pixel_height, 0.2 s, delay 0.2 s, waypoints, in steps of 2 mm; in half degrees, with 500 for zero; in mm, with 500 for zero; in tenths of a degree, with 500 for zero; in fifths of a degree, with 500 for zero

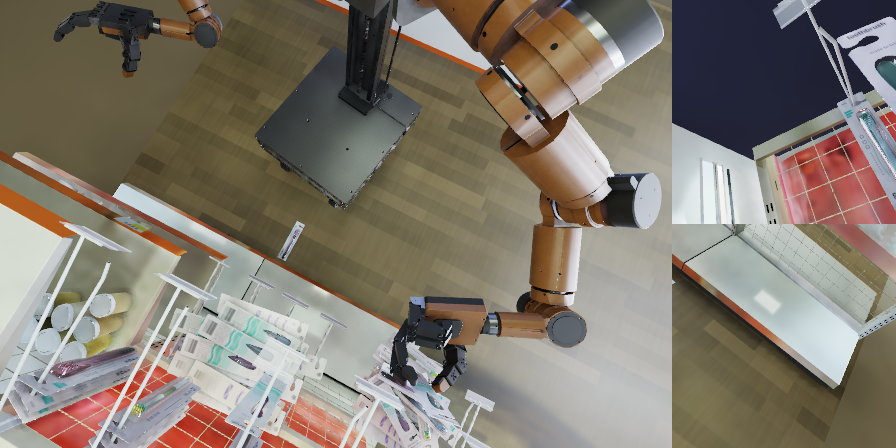R -716 885 693, -32 71 -63, 87 -5 -50, 150, tips -94 -46 167, -185 -207 114, -161 -231 111, -37 -90 44, -19 -109 35. L 177 666 -202, -22 -41 -89, -86 -36 37, 45, tips -92 75 148, -110 132 148, -75 137 149, -37 91 42, -19 109 35. Base. Head 24 29. Camera 1605, 0 98 18, 100 0 0

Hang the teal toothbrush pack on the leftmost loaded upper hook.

R113062360t500500500i501501501m501501501r499500499l500500499 L427389476498501501499t500499501i499501500m500501500r500500500l500500500 B500500500 E499500
